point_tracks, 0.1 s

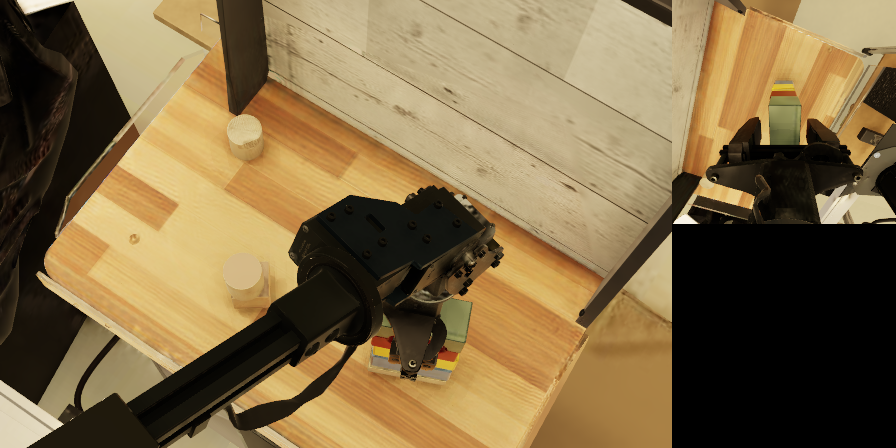R 56 60 670, 1 36 93, -21 91 -35, 48. Camera 771, 0 -36 -93
0: (434.8, 254.2, 0.559)
1: (429.5, 267.7, 0.682)
2: (411.2, 364.3, 0.659)

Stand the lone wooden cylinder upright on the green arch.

0: (435.1, 245.5, 0.545)
1: (430.3, 257.7, 0.669)
2: (410.4, 361.3, 0.644)
